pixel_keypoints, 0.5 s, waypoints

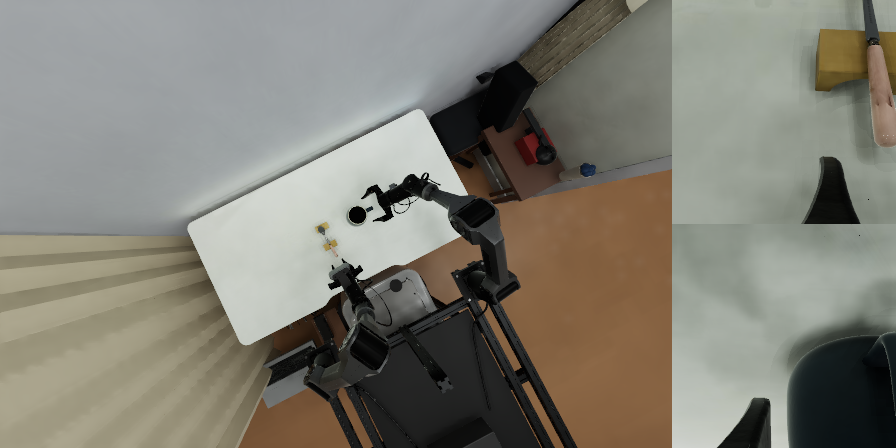R 143 -64 996, -58 33 75, 44 89 -5, 99. L 11 165 969, -37 -56 74, 86 -51 4, 41. Camera 1048, 0 -6 -100

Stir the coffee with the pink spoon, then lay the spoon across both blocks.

R556459500528456500542498500 L511583530505547527495556528
